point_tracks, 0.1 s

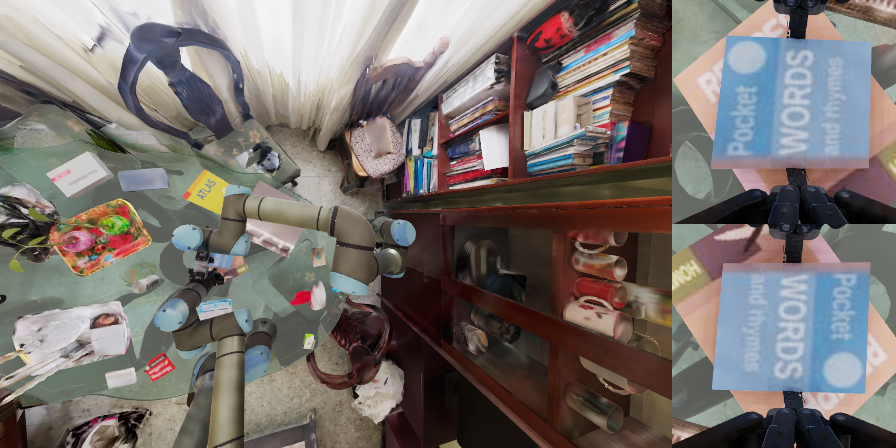R -504 80 851, -27 13 95, -95 -22 -24, 0. L -532 207 849, -19 -20 96, 95 21 23, 0. Camera 996, 23 4 -97
0: (211.8, 240.8, 0.736)
1: (223.6, 242.6, 0.853)
2: (218.6, 241.7, 0.848)
10: (201.6, 285.1, 0.734)
11: (217.1, 271.6, 0.851)
12: (212.1, 270.9, 0.847)

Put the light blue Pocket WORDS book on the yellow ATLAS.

0: (209.2, 236.8, 0.715)
1: (221.7, 239.3, 0.832)
2: (216.5, 238.3, 0.827)
10: (198.1, 281.4, 0.712)
11: (214.6, 268.0, 0.829)
12: (209.4, 267.2, 0.825)
